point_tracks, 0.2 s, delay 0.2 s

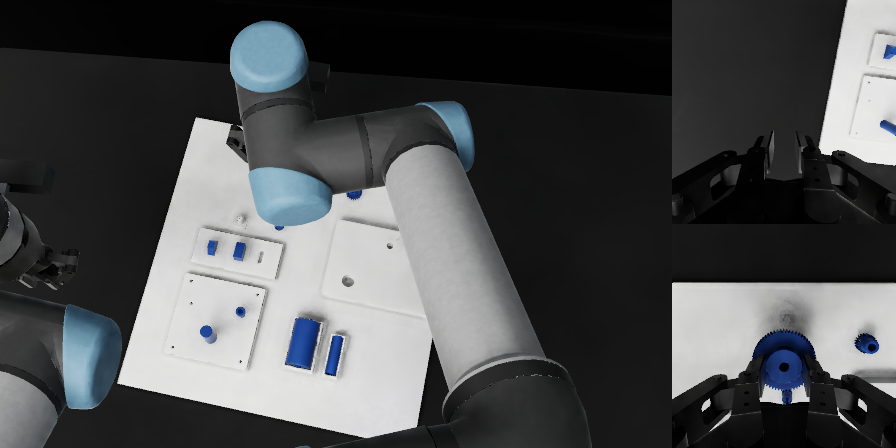R -68 -72 1084, 0 33 95, 98 20 -6, 31. L -336 59 936, 0 32 95, 100 7 -3, 21. Camera 1069, 0 -32 -95
0: (278.5, 129.5, 0.970)
1: (265.3, 165.4, 1.085)
2: (303.0, 172.9, 1.082)
10: (-0.5, 244.4, 0.822)
11: (58.2, 277.3, 0.935)
12: (22.8, 274.6, 0.936)

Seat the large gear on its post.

0: (272.2, 131.8, 0.975)
1: (271.1, 169.3, 1.089)
2: (285.8, 172.2, 1.088)
10: (-0.5, 244.4, 0.822)
11: (58.1, 277.2, 0.935)
12: (22.8, 274.5, 0.936)
